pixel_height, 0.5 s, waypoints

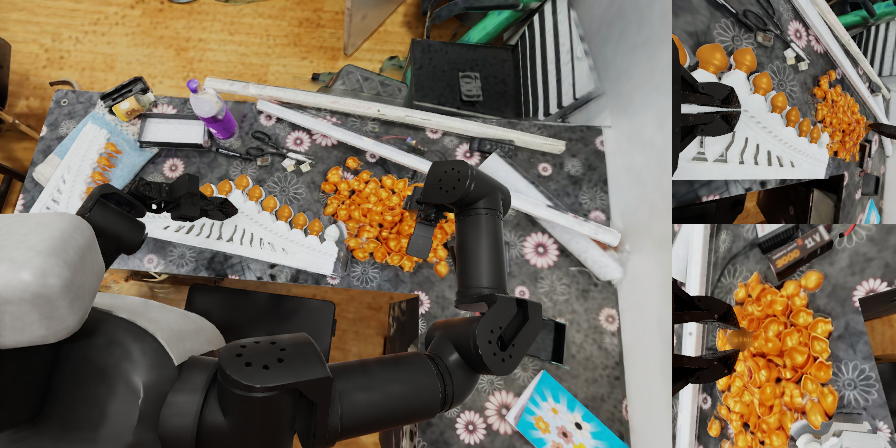R 208 927 271, 5 99 16, -96 0 29, 29. L -283 954 277, 65 76 7, 11 0 -99, 0. Camera 1019, -1 97 25, 100 1 0

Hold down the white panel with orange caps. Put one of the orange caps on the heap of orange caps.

R417212078500500500488 L233212063500500501501
